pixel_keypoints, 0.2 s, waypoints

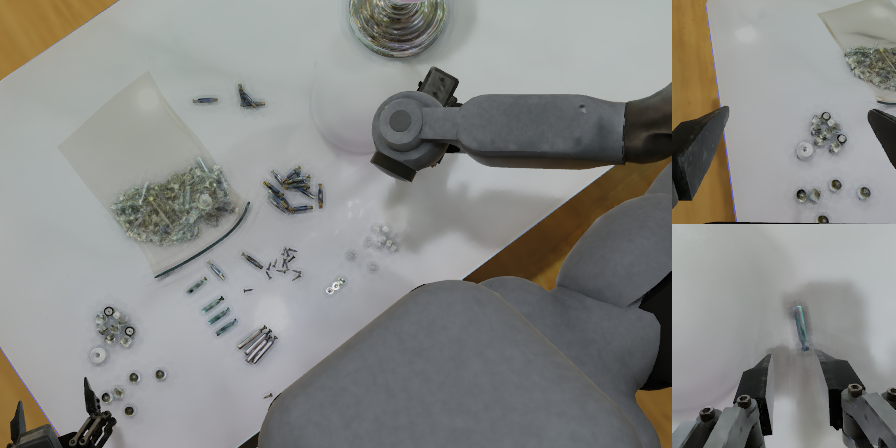R 121 -120 1411, 9 -2 100, 89 46 -7, 31. L -370 221 1206, -28 -67 69, 94 -34 5, 88. Camera 1420, 0 -16 -99

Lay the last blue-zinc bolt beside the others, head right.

R583375503567369503600392503
